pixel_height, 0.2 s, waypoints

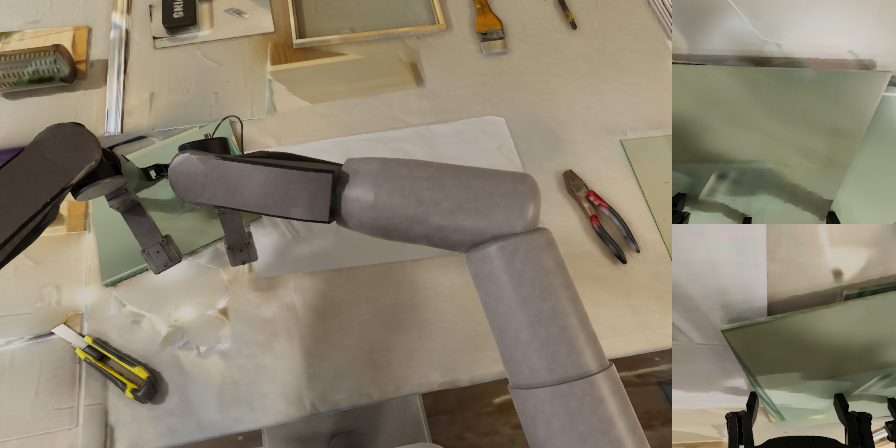R -206 679 369, -19 85 49, -96 -8 -25, 70. L -342 678 342, -16 92 36, -86 5 -50, 70. Camera 700, -1 93 37, 100 1 0

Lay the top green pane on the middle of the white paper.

R221176020498498503500 L153186022501501498500
